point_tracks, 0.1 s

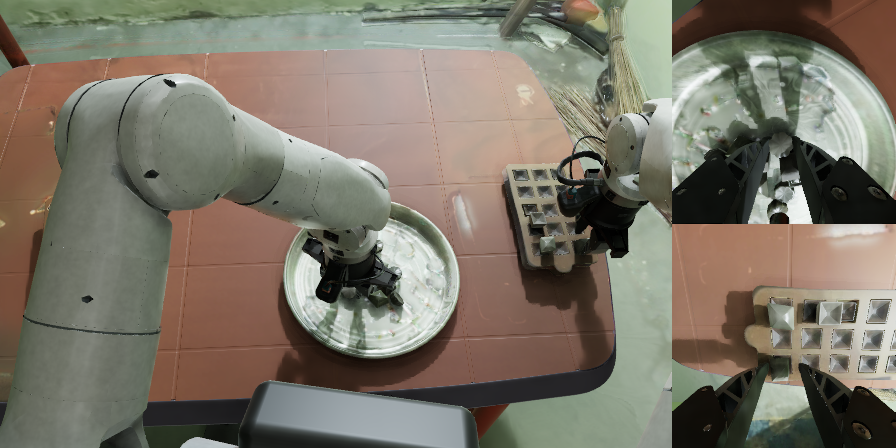R 408 27 918, 0 52 86, -5 -85 52, 39. L 23 104 918, 0 52 86, -90 -38 23, 26. Camera 856, 0 -52 -85
0: (618.5, 199.4, 0.815)
1: (591.9, 256.5, 0.903)
2: (581.9, 224.9, 0.933)
10: (352.0, 253.3, 0.816)
11: (337.6, 282.6, 0.924)
12: (363.0, 293.9, 0.913)

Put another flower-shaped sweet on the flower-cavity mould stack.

0: (620.0, 196.9, 0.809)
1: (593.2, 254.9, 0.896)
2: (582.9, 222.5, 0.927)
10: (351.8, 250.7, 0.810)
11: (344.2, 283.5, 0.915)
12: (355.4, 288.5, 0.910)
